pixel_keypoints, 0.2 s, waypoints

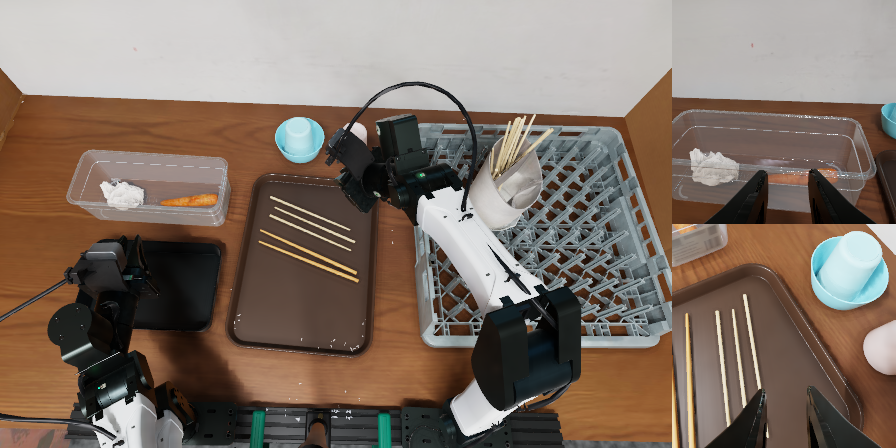R 13 -85 785, -57 -12 82, 57 -77 28, 18. L -342 31 695, -4 -86 51, 100 -2 5, 19. Camera 869, 3 -43 -90

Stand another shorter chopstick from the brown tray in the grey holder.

R507436552471455553483430554 L281631500311527499284528499
